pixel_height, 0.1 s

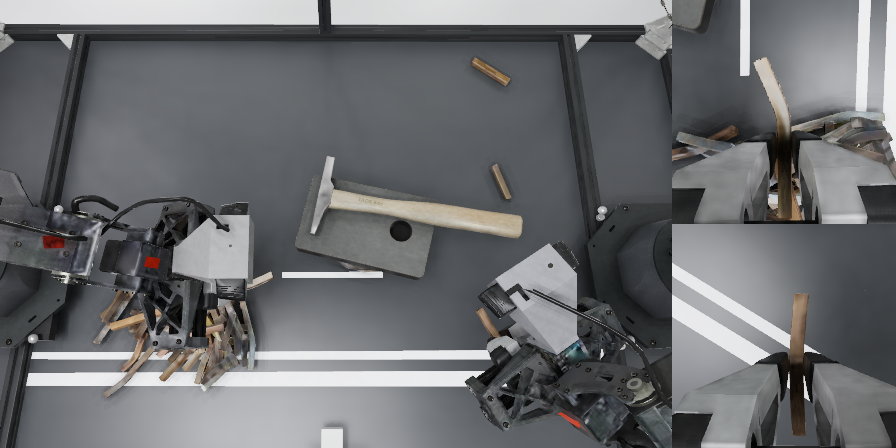R 179 558 33, -18 94 29, 84 -1 54, 8. L -131 572 96, 39 92 0, 3 -2 -100, 8. Camera 704, -1 96 29, 100 1 0

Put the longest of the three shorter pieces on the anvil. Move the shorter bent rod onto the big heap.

R500339147500500500492 L204299111502496504492
